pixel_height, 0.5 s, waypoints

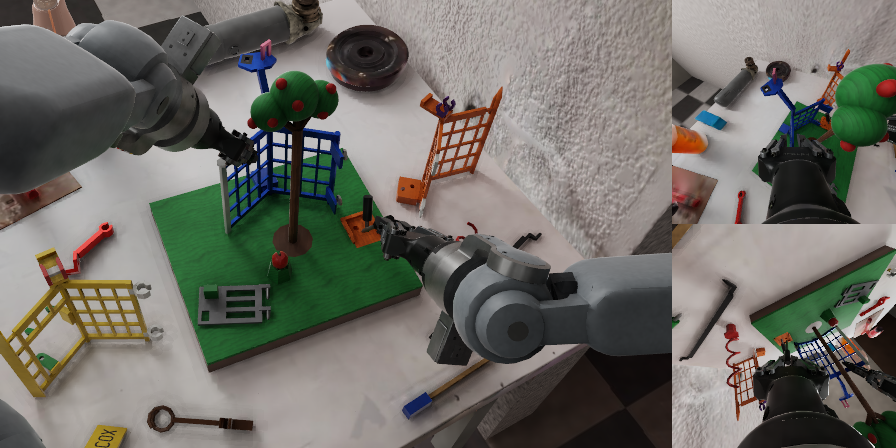R 121 745 535, -30 58 76, -93 -34 -11, 14. L -65 687 595, 34 82 45, 81 -1 -58, 24. Camera 845, 6 81 58, 100 -8 0

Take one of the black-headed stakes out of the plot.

R368265105440515523486 L246153159500500500501
